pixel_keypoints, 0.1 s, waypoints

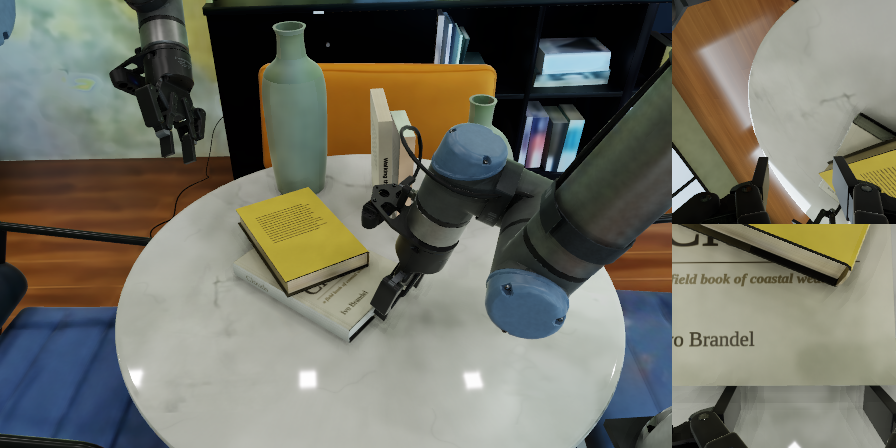R 93 116 848, -21 65 73, 63 -48 61, 83. L -247 -111 862, 17 97 -19, 41 11 91, 46. Camera 616, -3 -80 -60

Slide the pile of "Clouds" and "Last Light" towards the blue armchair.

R562495576527598560549544564 L263341588289430554270395555
